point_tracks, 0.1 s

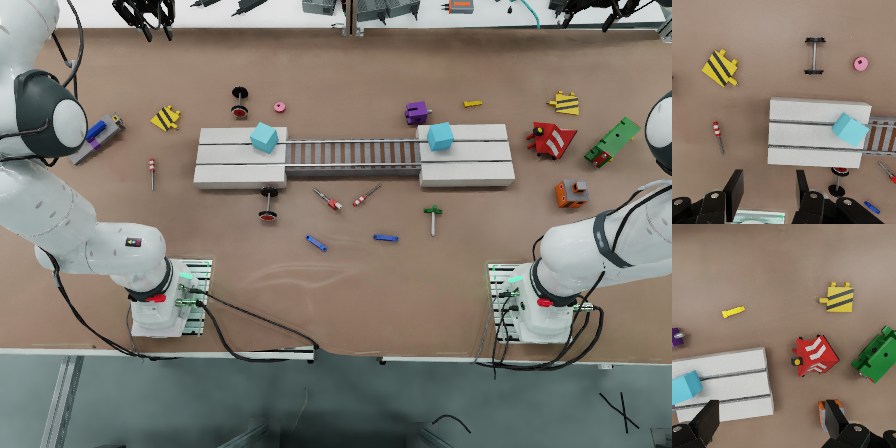R 600 -475 964, 1 40 92, 99 13 -6, 88. L -434 -463 975, 4 52 86, 100 -7 -1, 47. Camera 1157, -2 -36 -93
0: (615.0, -19.8, 0.854)
1: (560.8, 25.8, 0.967)
2: (606.5, 30.1, 0.960)
10: (136.0, -15.3, 0.873)
11: (172.4, 34.3, 0.975)
12: (145.5, 36.1, 0.975)

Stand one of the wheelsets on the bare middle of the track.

10: (164.8, 3.2, 0.957)
11: (193.6, 47.8, 1.058)
12: (171.8, 49.2, 1.058)
